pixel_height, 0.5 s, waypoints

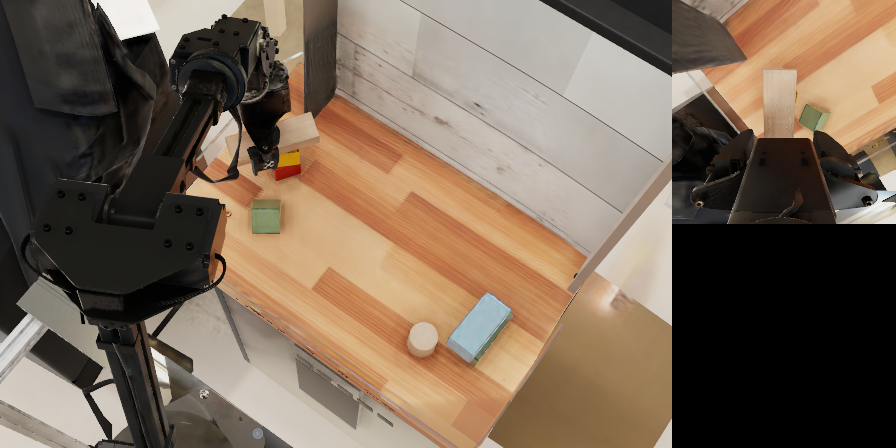R -80 778 398, 0 100 -3, 34 -3 -94, 56. Camera 870, 0 93 37, 100 0 0

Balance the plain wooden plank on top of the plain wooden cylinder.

R256137086501500500490
